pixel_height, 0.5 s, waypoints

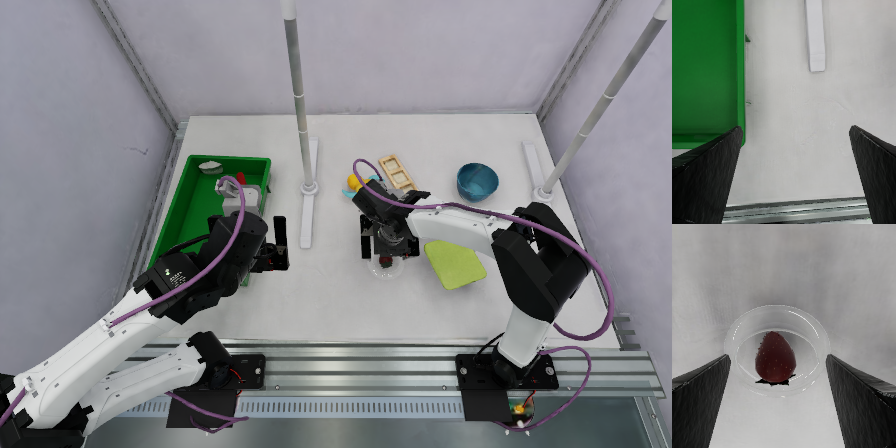R 93 813 381, -2 95 31, 100 1 2, 77. L -170 647 329, 10 60 80, 99 -6 -9, 85. Camera 847, -3 87 50, 100 4 0

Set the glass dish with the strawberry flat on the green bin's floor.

R385245081499500500507 L276244201
